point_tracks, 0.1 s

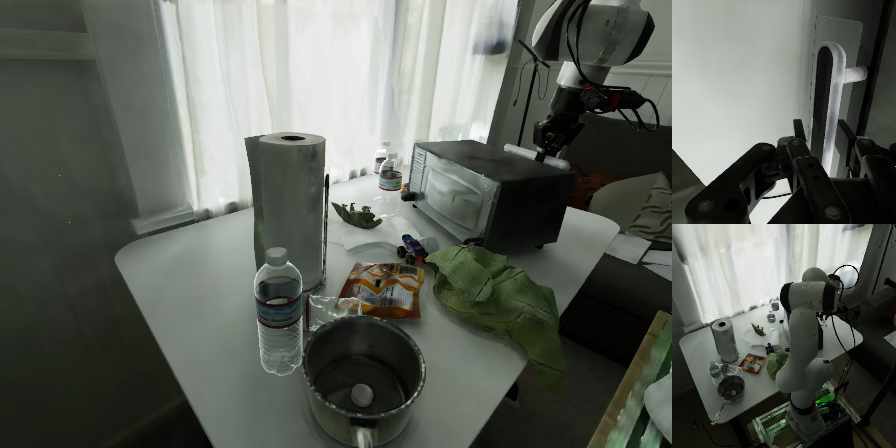R 531 -171 829, -6 82 56, -95 12 -29, 30. Camera 419, 3 -89 -45
0: (567.4, 108.4, 0.762)
1: (553.0, 156.2, 0.836)
2: (537.8, 157.4, 0.822)

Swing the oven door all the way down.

0: (568.5, 109.7, 0.757)
1: (553.4, 157.6, 0.833)
2: (538.0, 158.6, 0.818)
